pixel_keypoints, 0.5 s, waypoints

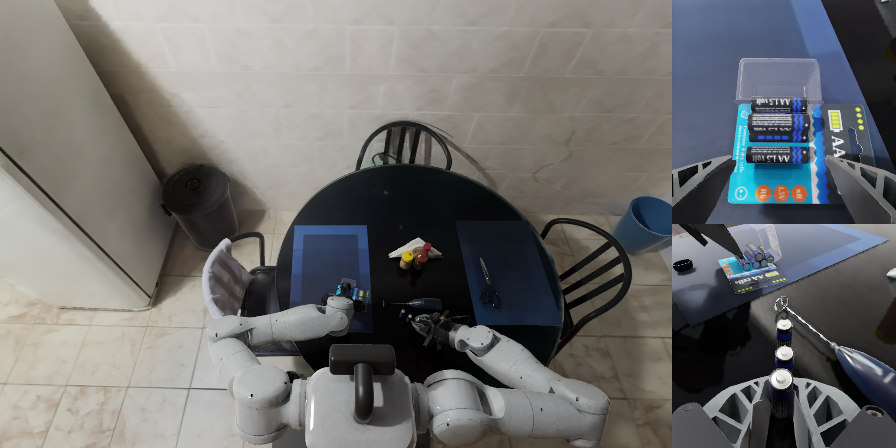R 279 340 1328, -63 -9 77, 63 -64 44, 13. L 35 269 1381, 12 -1 99, 98 17 -12, 63. Camera 1331, 0 -56 -83

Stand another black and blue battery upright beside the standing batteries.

R608665508576656506584640511 L506621520518613519500607517
